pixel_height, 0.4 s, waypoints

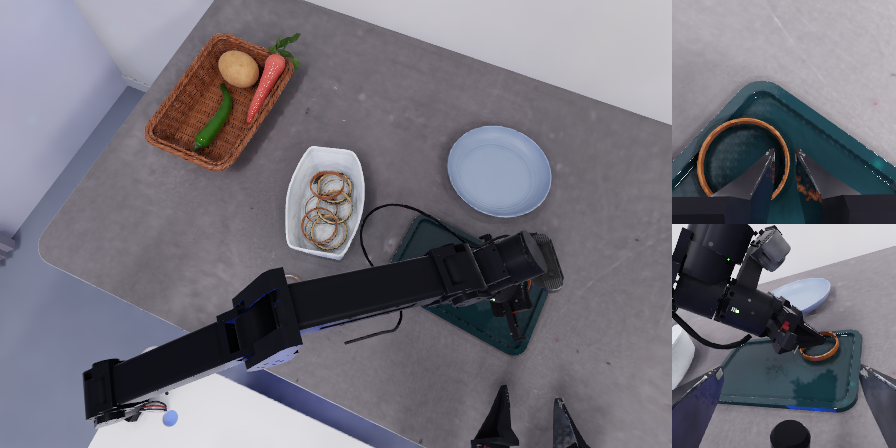R 262 646 -5, 13 18 97, 93 32 -18, 88. L 305 738 166, 65 76 5, 13 -5 -99, 14. Camera 784, 0 93 36, 100 0 0

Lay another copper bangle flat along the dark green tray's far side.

L481248141490487504501
